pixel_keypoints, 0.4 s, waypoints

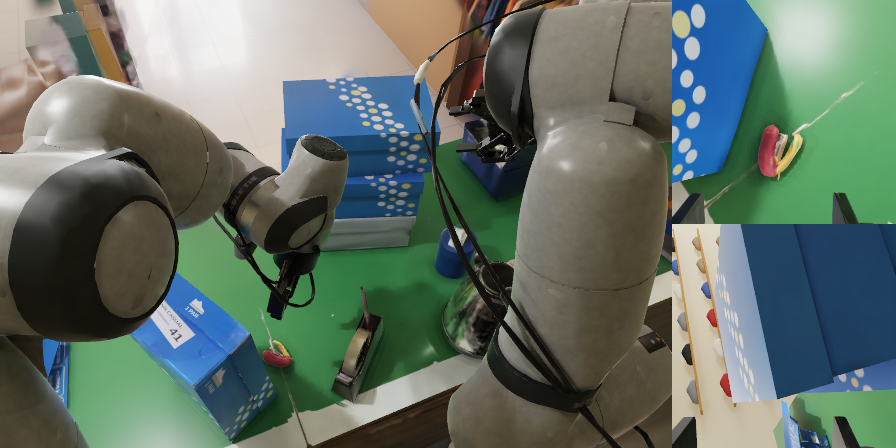R 222 -175 959, -90 1 43, 29 75 60, 78. L -96 140 942, -23 70 67, 28 -62 74, 74. Camera 1003, 0 -63 -78

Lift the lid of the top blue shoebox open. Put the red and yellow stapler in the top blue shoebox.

R682371555618341523617398530 L483612533465626530450684541
